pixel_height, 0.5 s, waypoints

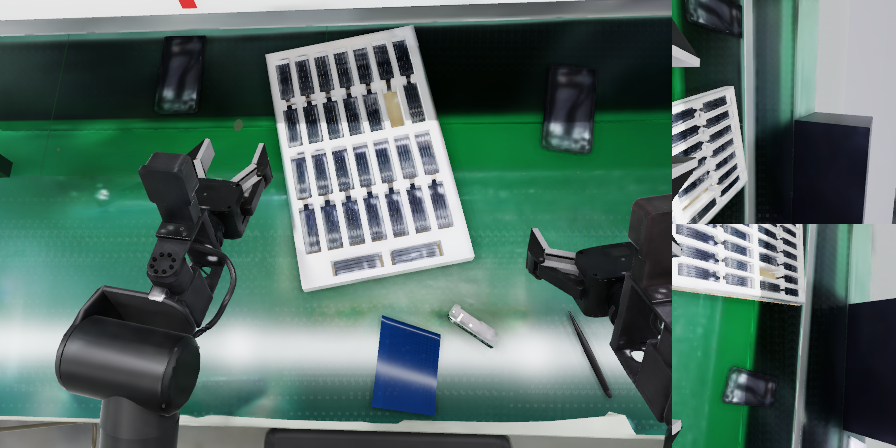R 225 639 208, -12 58 81, 99 2 13, 107. L -185 657 322, 16 34 93, 99 -6 -15, 67. Camera 853, -8 95 32, 100 8 0

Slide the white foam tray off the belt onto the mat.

L294135172483497486498
